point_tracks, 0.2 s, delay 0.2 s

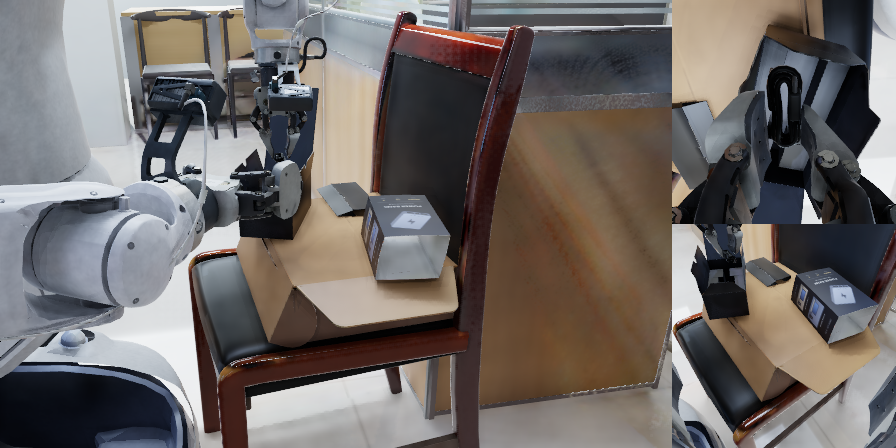R -99 -54 705, 36 -33 87, 93 13 -34, 126. L -96 -118 1052, 2 99 16, -99 4 -15, 19. Camera 532, -1 -93 -38
0: (189.0, 208.4, 0.600)
1: (193.8, 169.6, 0.729)
2: (307.9, 183.1, 0.680)
10: (277.4, 82.0, 1.033)
11: (268.0, 154.7, 1.049)
12: (291.2, 154.2, 1.055)

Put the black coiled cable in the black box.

0: (188.8, 208.5, 0.600)
1: (193.6, 169.7, 0.730)
2: (307.7, 183.1, 0.681)
10: (275.4, 80.5, 1.050)
11: (268.1, 151.8, 1.069)
12: (284.3, 151.9, 1.069)
